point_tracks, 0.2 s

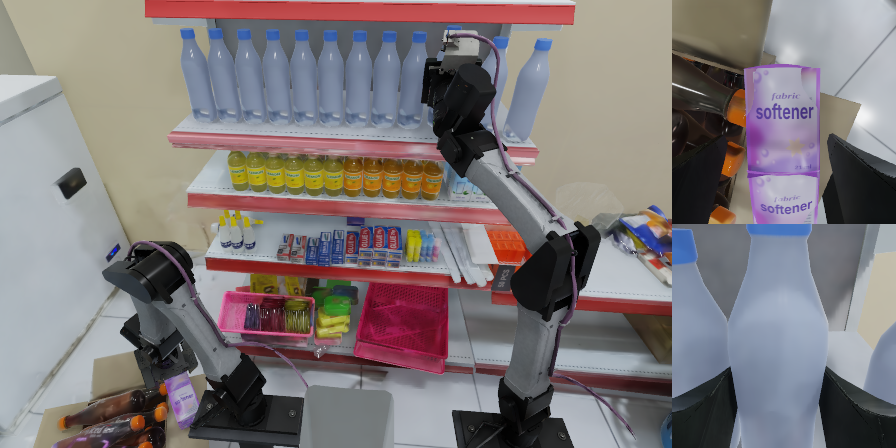R 238 -314 816, 16 -83 53, 98 9 -16, 53. L -430 400 998, -29 46 84, 84 -30 45, 75. Camera 1228, 0 -80 -61
0: (446.0, 116.2, 0.752)
1: (429.0, 78.0, 0.822)
2: (463.9, 79.0, 0.810)
10: (169.3, 368.9, 0.897)
11: (191.3, 366.9, 1.019)
12: (154.0, 384.2, 0.976)

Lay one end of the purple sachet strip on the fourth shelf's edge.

0: (446.0, 116.2, 0.752)
1: (438.5, 78.2, 0.819)
2: (454.3, 78.7, 0.814)
10: (172.4, 372.5, 0.893)
11: (195.3, 370.3, 1.015)
12: (158.0, 388.6, 0.973)
